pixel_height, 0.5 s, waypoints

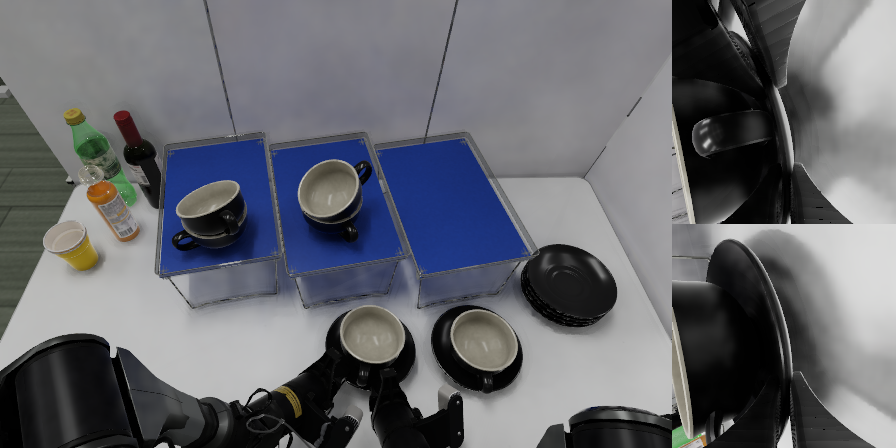R 67 692 208, -16 63 76, 9 78 -62, 5. L 5 691 231, 55 62 56, -42 78 -46, 5. Camera 732, 0 79 61, 100 0 0

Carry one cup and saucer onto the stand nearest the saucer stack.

R383383054507500497495 L342370054505501498495
